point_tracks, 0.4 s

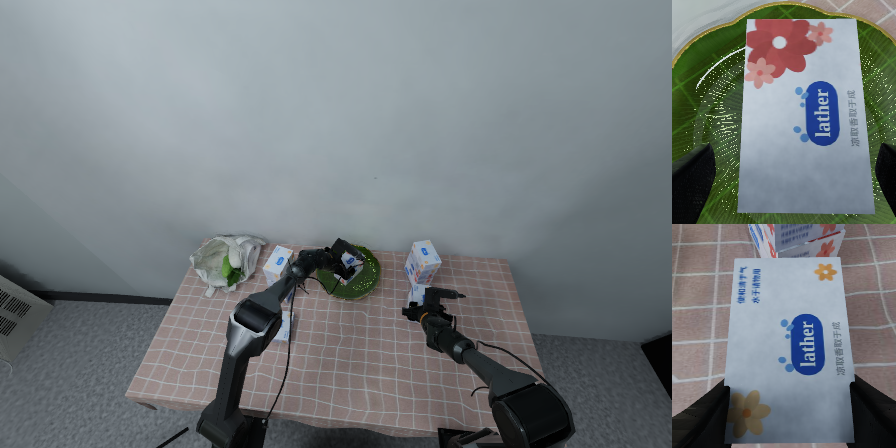R 280 272 906, 11 3 99, 99 11 -11, 54. L 24 149 1007, 42 22 88, 71 53 -46, 87. Camera 962, 1 -65 -76
0: (430.6, 319.4, 0.787)
1: (410.6, 306.1, 0.911)
2: (434.0, 309.5, 0.902)
10: (327.8, 262.1, 0.901)
11: (353.6, 274.5, 0.982)
12: (332.1, 256.6, 1.032)

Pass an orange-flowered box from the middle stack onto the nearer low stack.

0: (430.6, 315.3, 0.756)
1: (411.7, 301.5, 0.876)
2: (422.1, 299.9, 0.876)
10: (324.2, 261.6, 0.851)
11: (350.6, 279.7, 0.928)
12: (331.1, 252.8, 0.983)
